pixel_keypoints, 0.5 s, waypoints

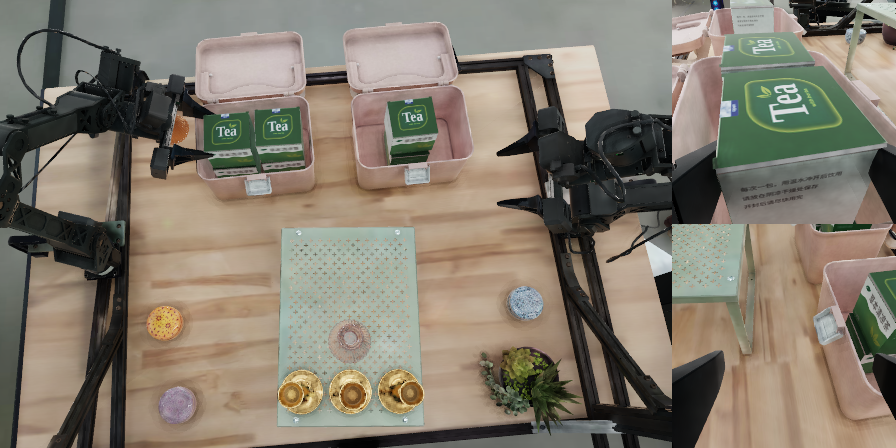R 271 -74 841, -82 11 56, 6 -96 28, 80. L -230 -161 968, 96 17 24, -10 95 -29, 70. Camera 1020, -1 -28 -96

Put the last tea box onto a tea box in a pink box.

R750411500669477499668386501 L300342487365402486374327490
